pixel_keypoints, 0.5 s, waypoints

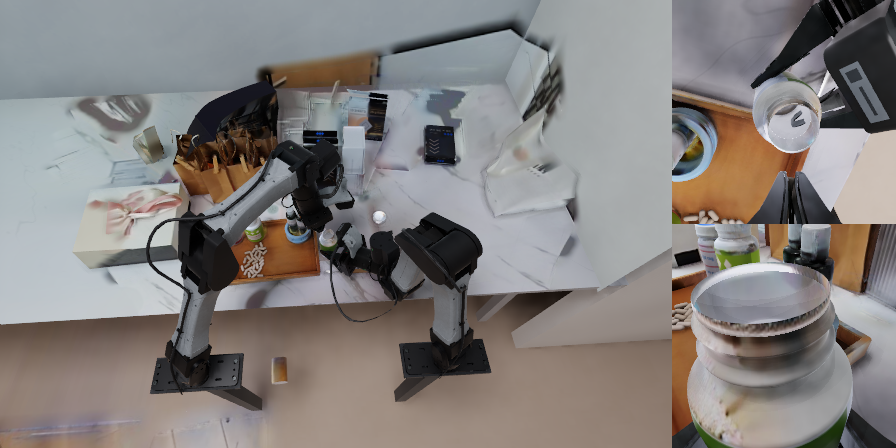R -18 61 977, -84 -27 47, 50 -72 47, 48. L -42 7 892, 18 57 80, 42 69 -59, 5. Camera 923, 0 -54 -84

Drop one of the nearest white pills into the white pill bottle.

R531553500488545503499521498 L481464522493511521491504516
